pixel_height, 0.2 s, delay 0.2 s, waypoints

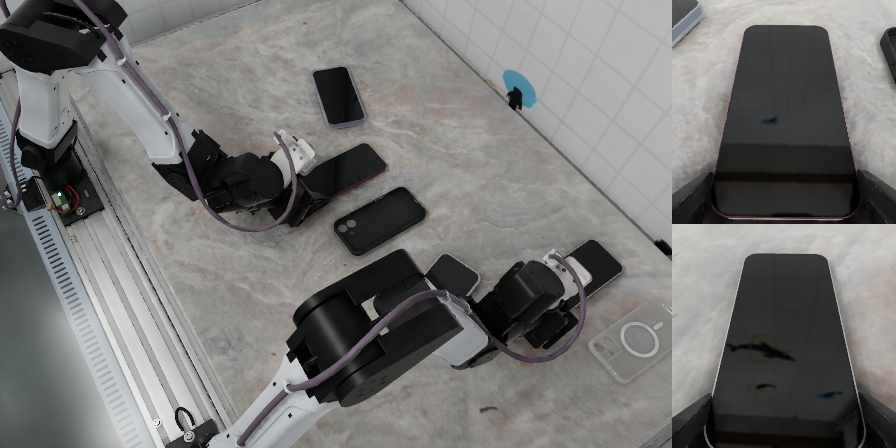R 335 819 386, 69 52 50, 58 2 -82, 71. L -37 819 588, 71 54 46, 56 -2 -83, 71. Camera 832, 0 85 53, 100 0 0

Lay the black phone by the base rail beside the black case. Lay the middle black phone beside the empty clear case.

R554298014497504502497 L312188012500501500497
